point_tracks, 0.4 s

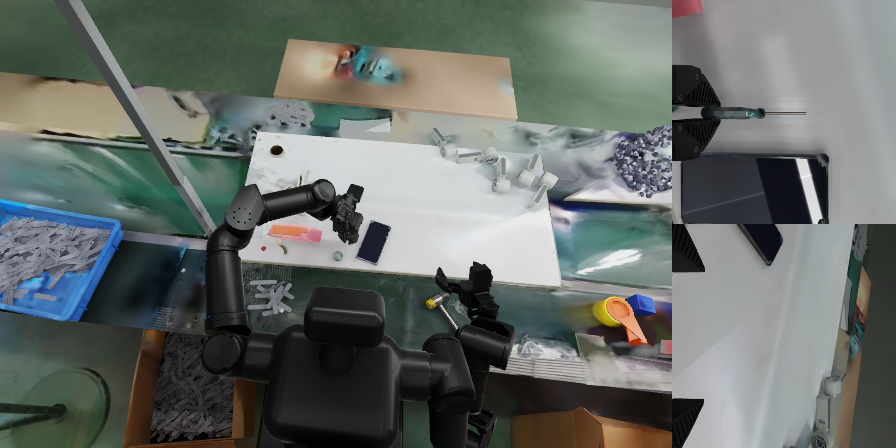R 384 131 1216, -11 -46 88, 99 -15 4, 108. L 43 55 1338, 1 43 90, 93 33 -17, 11. Camera 1251, 1 -47 -88
0: (470.4, 287.1, 1.110)
1: (435.3, 267.7, 1.213)
2: (473.7, 261.5, 1.219)
10: (348.9, 224.8, 1.229)
11: (352.2, 240.9, 1.335)
12: (344.0, 237.9, 1.340)

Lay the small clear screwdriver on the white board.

10: (348.6, 228.8, 1.256)
11: (353.8, 245.5, 1.359)
12: (341.6, 241.0, 1.367)
